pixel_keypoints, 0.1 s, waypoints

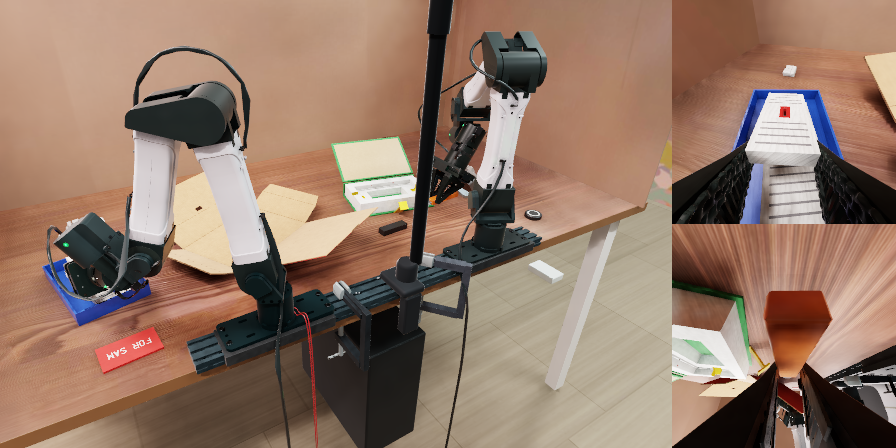R 250 -67 1149, -46 87 19, 52 44 -73, 19. L -462 87 878, -63 5 77, 72 -33 61, 55. Camera 565, 0 -87 -49

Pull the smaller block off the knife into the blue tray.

R622400499595462490600466501 L279584506272577491254589521
